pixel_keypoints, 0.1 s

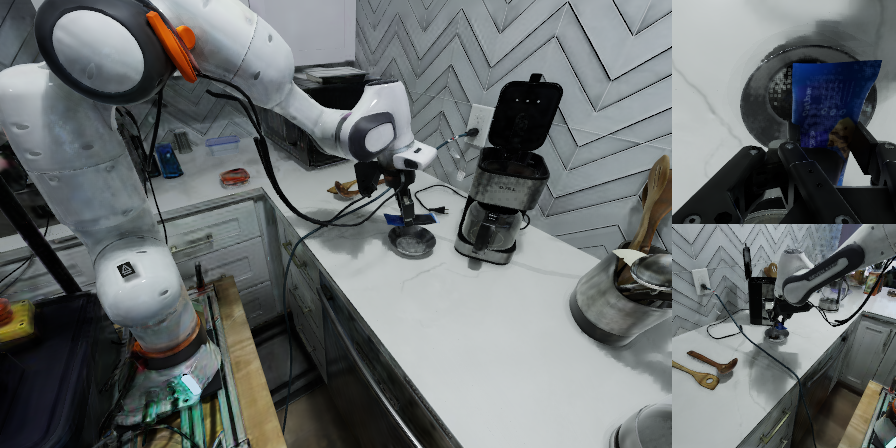R 188 -16 753, 28 78 56, -1 -58 81, 41. Camera 515, -2 -82 -57

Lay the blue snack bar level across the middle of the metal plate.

R567431499574493521573487477
